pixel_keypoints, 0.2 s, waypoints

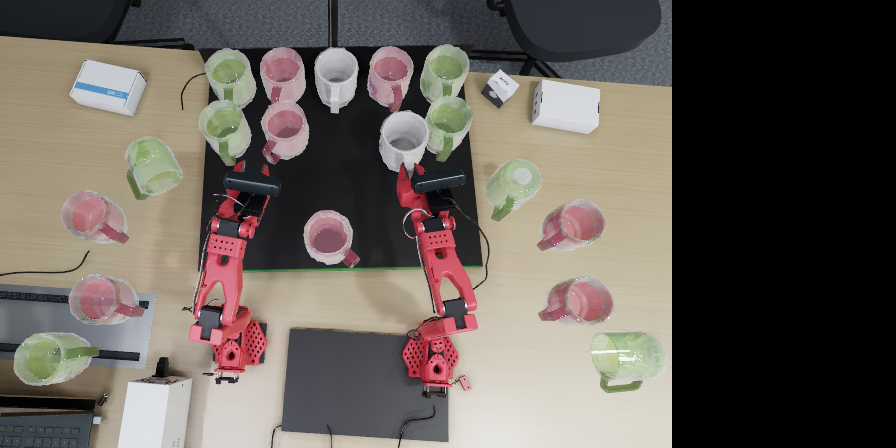R 144 -109 829, -14 -72 68, -99 14 -5, 12. L -146 -101 788, 14 -68 72, 98 17 -3, 35. Camera 919, 0 -25 -97

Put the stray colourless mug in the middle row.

R592481499580413499569416499 L399481499435421498402412499
